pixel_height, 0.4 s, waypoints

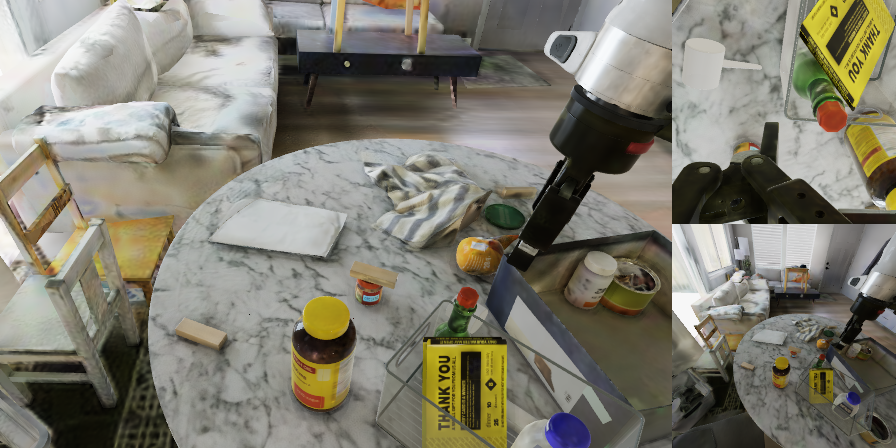R 223 299 355, -15 99 0, -56 -9 -83, 70. Camera 569, 4 62 78, 100 -6 0

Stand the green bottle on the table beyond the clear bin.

R483272224501479482490
